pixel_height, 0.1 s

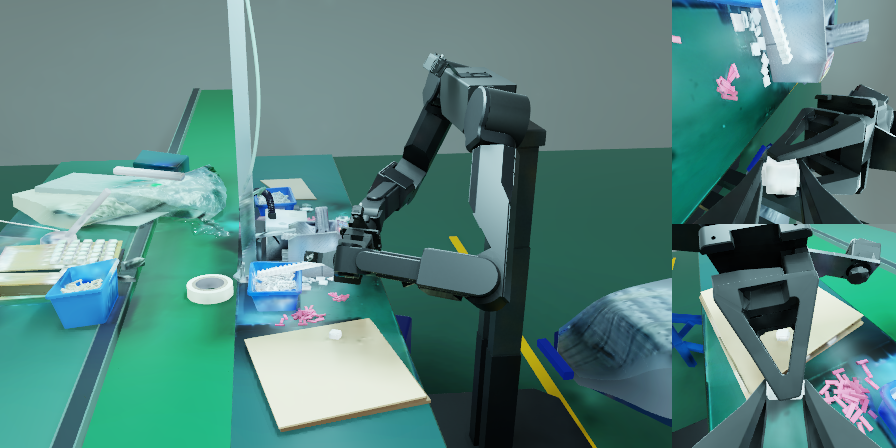R 41 735 1733, -27 41 -87, -96 1 30, 26. L 37 731 1721, 6 43 90, 13 -90 42, 26. Camera 877, 0 34 94, 100 0 0

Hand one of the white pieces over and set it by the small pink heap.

R353263143500500500488 L351263146501500500520
